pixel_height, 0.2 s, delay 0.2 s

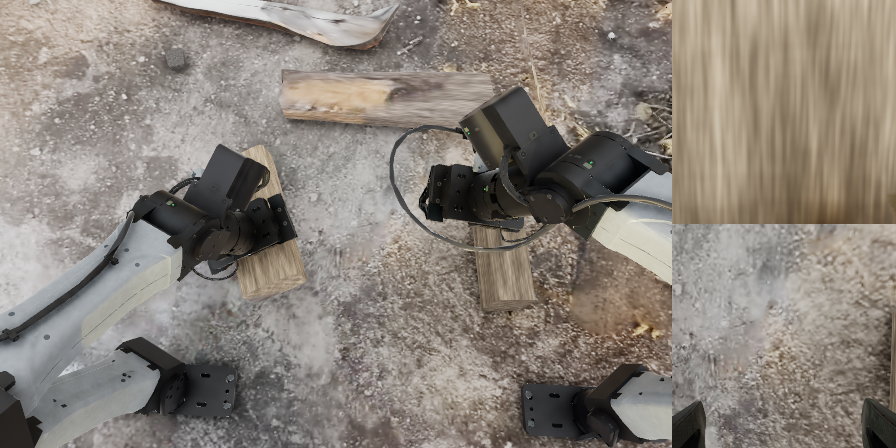R 155 609 247, -27 93 26, 96 29 -4, 77. L -113 702 233, 23 94 26, 90 -31 32, 90. Camera 768, 0 94 34, 100 0 0

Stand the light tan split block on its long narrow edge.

R395194188502502532499 L288229103516517473460
